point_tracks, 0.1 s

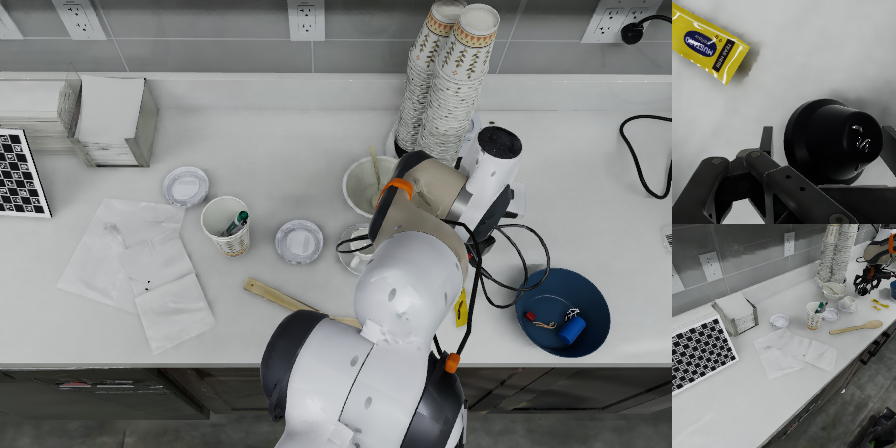R 243 32 1166, -1 46 89, -59 -72 37, 75. Camera 1075, 1 -46 -89
0: (468.1, 211.3, 1.060)
1: (471.2, 256.9, 1.149)
2: (439.9, 222.8, 1.184)

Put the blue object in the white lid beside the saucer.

0: (471.7, 204.6, 1.037)
1: (474.7, 251.8, 1.126)
2: (442.5, 217.1, 1.161)
